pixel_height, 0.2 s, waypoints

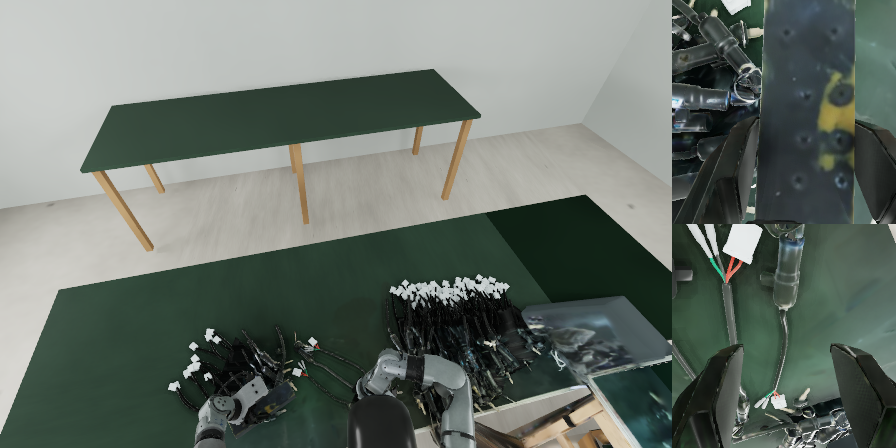R 43 1008 278, -24 97 4, -51 -9 -85, 47. L -217 1003 256, 49 83 26, 56 -8 -82, 50. Camera 1102, -1 73 68, 100 2 0

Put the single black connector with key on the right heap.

R354400064502499500499 L262401113507501502458
